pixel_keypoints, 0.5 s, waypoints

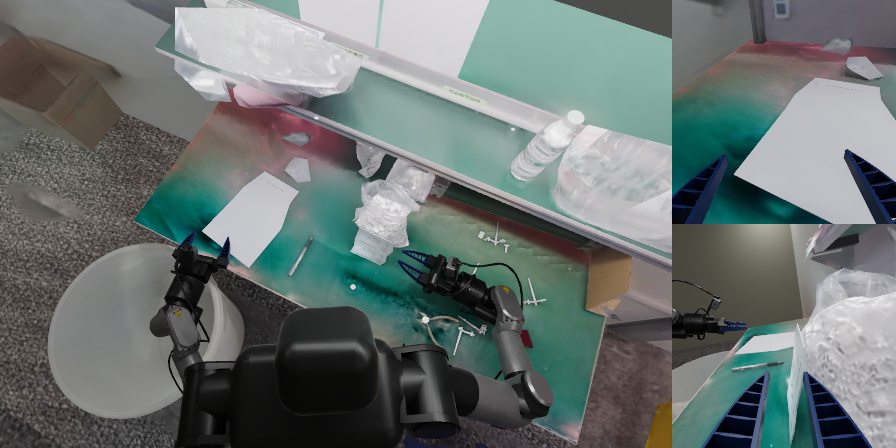R 197 100 1075, -88 -46 8, 45 -76 47, 30. L -389 45 1151, 19 -79 58, 98 17 -9, 102. Camera 1172, 0 -34 -94

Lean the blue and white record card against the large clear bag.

R612586481571569479578544484
